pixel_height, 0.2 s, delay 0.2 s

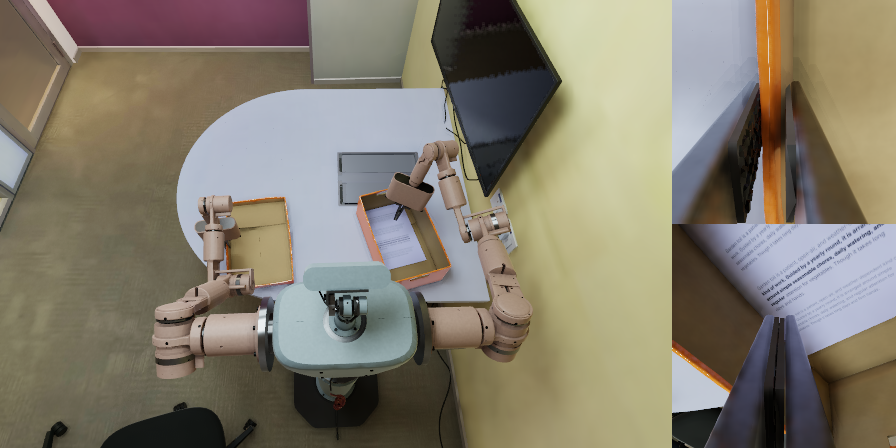R 253 1219 688, -19 96 -19, 92 11 -37, 0. L -436 1384 638, 0 100 1, 99 0 15, 9. Camera 1413, 1 88 47, 100 -1 0

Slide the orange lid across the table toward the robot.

R394217194498504501500 L231247028500502500491
